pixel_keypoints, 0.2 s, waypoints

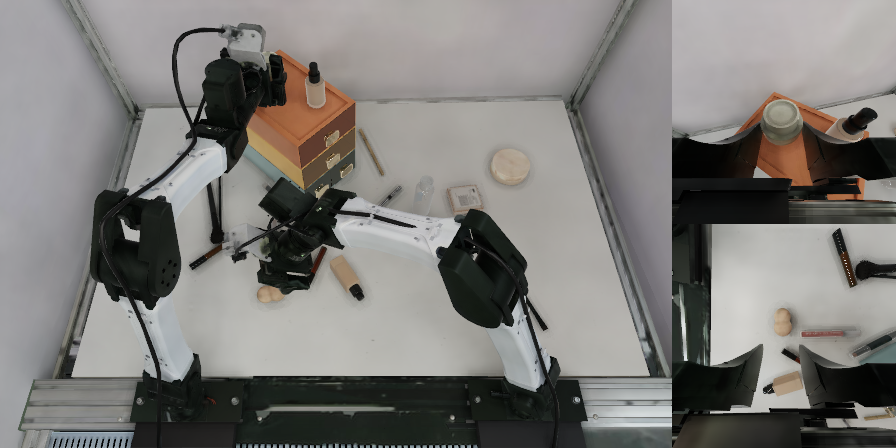R -104 99 936, -56 51 65, -19 -84 50, 57. L -135 -300 962, 24 -79 57, 97 19 -15, 60. Camera 949, -3 -51 -86

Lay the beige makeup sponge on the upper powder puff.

R470549555442620550437564551 L412334500448278501417271498
